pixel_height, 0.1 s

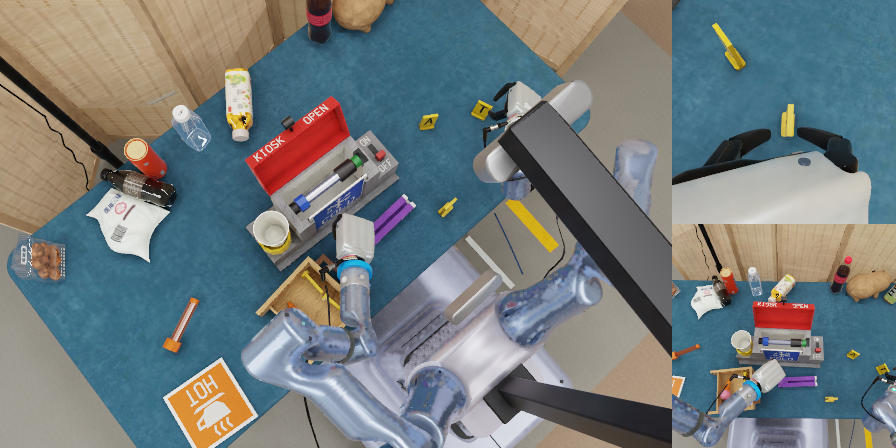R 392 1205 563, -44 87 23, 43 -3 90, 27, tips -2 77 130, 0 126 136, -11 89 83, -29 88 80, -49 93 78. L 48 1188 214, 0 100 0, 16 0 99, 34, tips 8 67 134, 10 123 141, 16 85 84, 33 86 78, 51 92 73. Camera 1292, 1 98 22, 100 -1 0

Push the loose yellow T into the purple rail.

R494104084498505502506t500500500i500500500r500500500 L354244103500500500506t500500500i500500500r500500500l500500500
